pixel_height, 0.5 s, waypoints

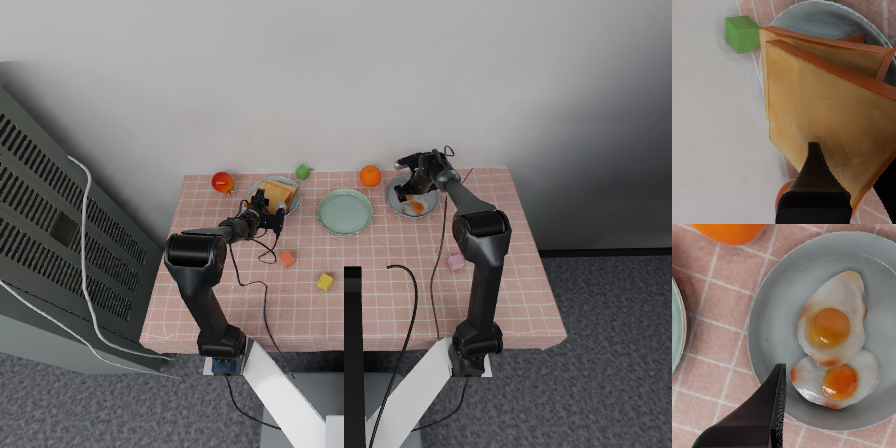R 227 909 670, -4 96 28, 93 -6 36, 87. L -255 918 635, 2 65 76, -27 74 -62, 35. Camera 976, -2 85 52, 100 2 0

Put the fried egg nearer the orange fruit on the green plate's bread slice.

R411192059496498499495 L261202083520498494481
